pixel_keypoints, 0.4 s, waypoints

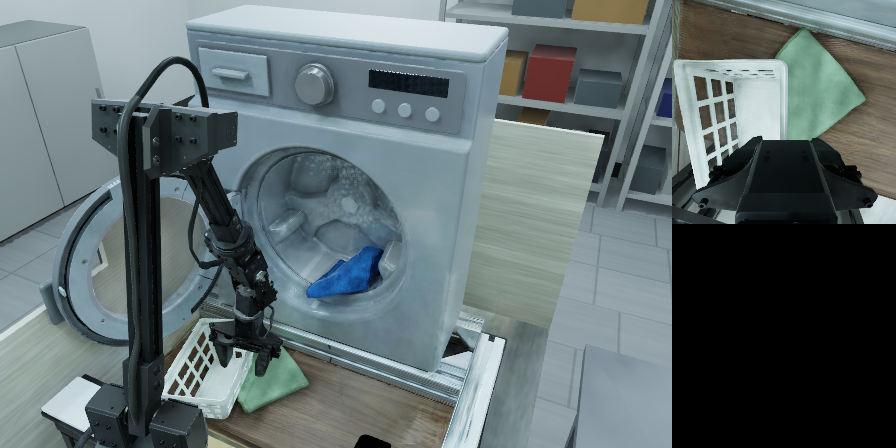R -127 189 729, -14 82 55, 97 22 -9, 42. Camera 613, 0 -85 -53

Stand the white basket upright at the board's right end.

R412609502401704498414709504
